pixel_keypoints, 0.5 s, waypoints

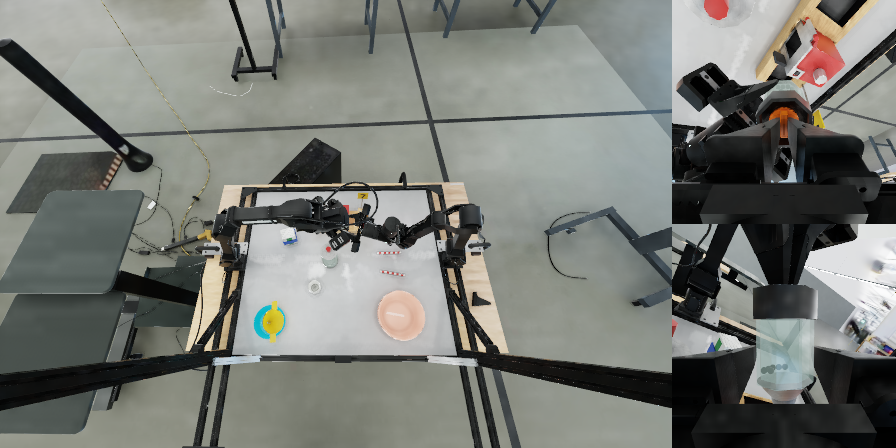R 22 -5 917, -96 -27 8, 26 -96 -14, 48. L -3 -3 864, 37 -1 93, -54 -82 21, 6. Camera 1026, -3 -42 -91

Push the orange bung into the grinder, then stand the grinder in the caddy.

R536511499505503496507493502 L486499510499496507501501510
